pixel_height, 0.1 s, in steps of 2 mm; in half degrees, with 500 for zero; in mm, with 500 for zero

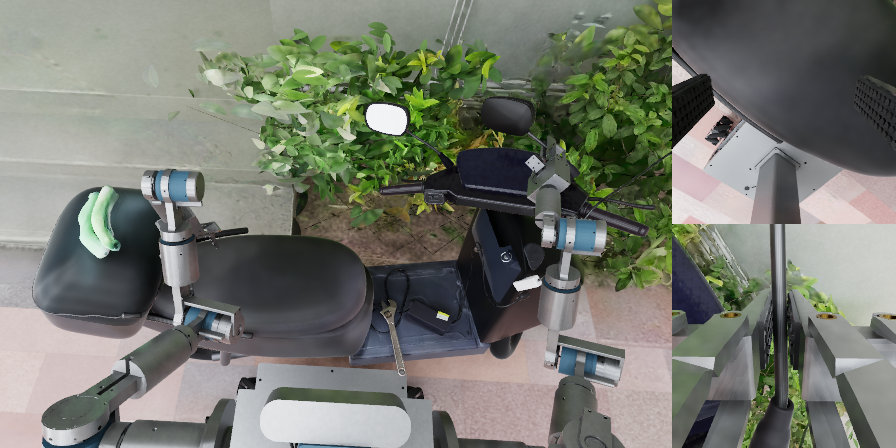R 547 855 681, 36 34 87, 41 -90 18, 9. L -343 1070 460, 0 100 1, 78 0 62, 92. Camera 1984, 2 89 46, 100 -2 0

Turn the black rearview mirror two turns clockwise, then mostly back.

R552141564498504508494 L200257457
